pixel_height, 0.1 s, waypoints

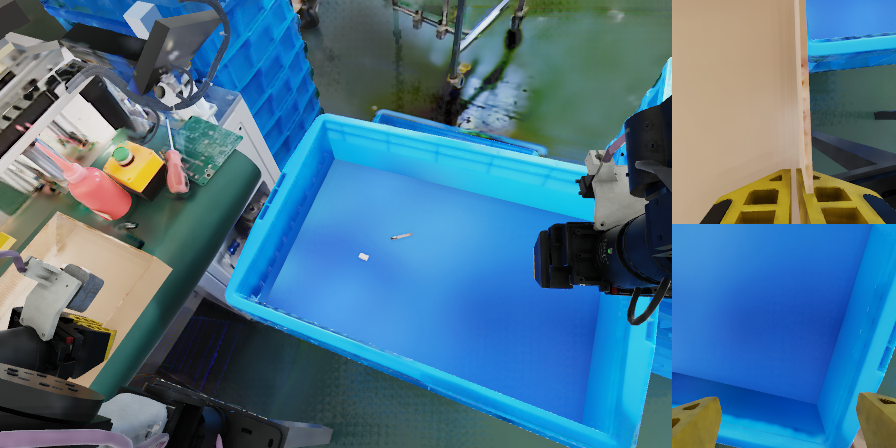R 213 464 166, 4 97 26, 99 -1 -11, 69. L -376 469 111, 28 88 38, 89 -8 -45, 2. Camera 744, -14 87 46, 99 16 0

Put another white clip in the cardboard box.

R587269277498500501501 L066310278505505509499
